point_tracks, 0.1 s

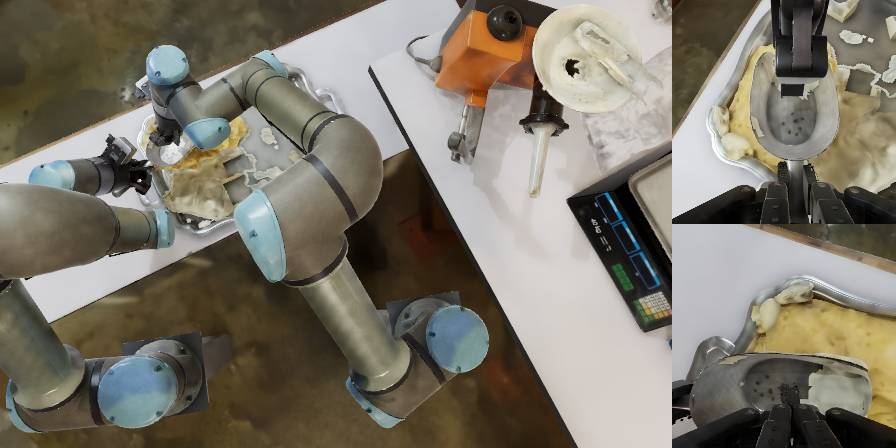R -375 -198 1317, -22 29 93, 63 -68 36, 1. L -438 -129 1291, 23 -19 95, 74 67 -5, 14. Camera 1414, 8 -15 -99
0: (173.0, 115.1, 1.205)
1: (172.5, 142.2, 1.313)
2: (179.0, 136.6, 1.320)
10: (113.5, 173.3, 1.177)
11: (150.8, 172.8, 1.290)
12: (140.0, 162.8, 1.292)

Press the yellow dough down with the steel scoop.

0: (175.8, 120.3, 1.232)
1: (175.3, 146.6, 1.339)
2: (181.4, 141.3, 1.347)
10: (114.6, 173.8, 1.181)
11: (149.4, 171.2, 1.295)
12: (143.2, 165.4, 1.296)
